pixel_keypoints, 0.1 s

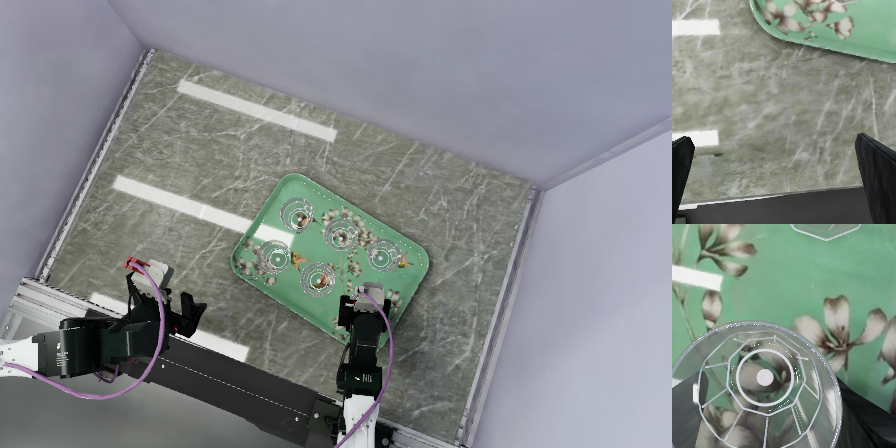R 65 192 1054, 7 -64 77, 100 9 -2, 61. L -315 153 892, 37 -46 80, 92 30 -25, 86. Camera 1121, 0 -17 -99

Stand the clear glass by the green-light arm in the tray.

R524676512518614511534616511 L307668500
